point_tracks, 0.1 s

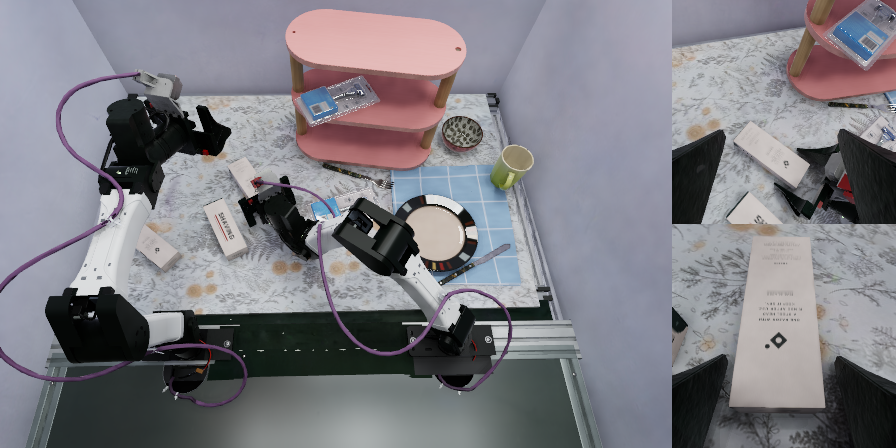R -205 -74 1099, -55 -63 54, 83 -49 27, 86. L -272 -207 864, 40 -66 64, 91 23 -33, 91. Camera 970, 2 -46 -89
0: (281.6, 224.8, 1.034)
1: (242.8, 206.1, 1.085)
2: (277.3, 187.5, 1.113)
10: (170.5, 157.5, 0.787)
11: (229.4, 130.4, 0.846)
12: (187.1, 122.6, 0.883)

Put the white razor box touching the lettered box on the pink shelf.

0: (281.1, 224.7, 1.030)
1: (242.3, 205.8, 1.081)
2: (276.7, 187.1, 1.109)
10: (170.6, 157.5, 0.787)
11: (229.4, 130.4, 0.846)
12: (187.1, 122.6, 0.883)
